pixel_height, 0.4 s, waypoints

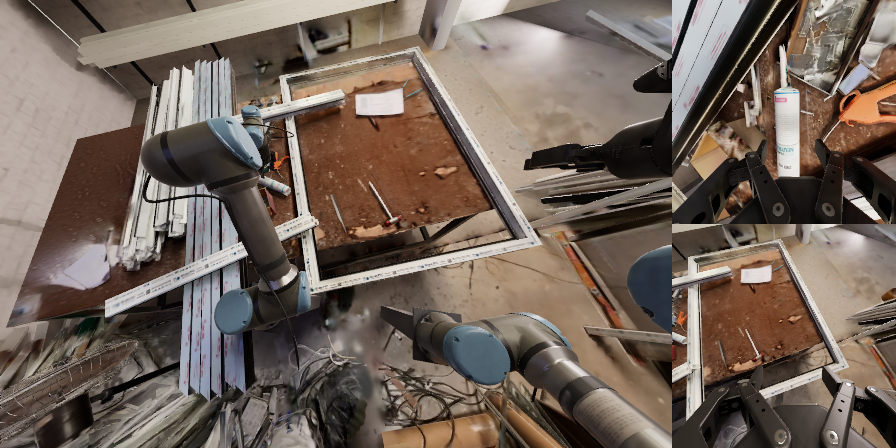R 401 337 240, 7 87 48, 99 -1 -12, 87. L -432 819 620, -14 95 -26, 45 30 84, 74. Camera 904, -7 93 36, 100 8 0

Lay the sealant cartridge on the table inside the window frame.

L270183029498495500501
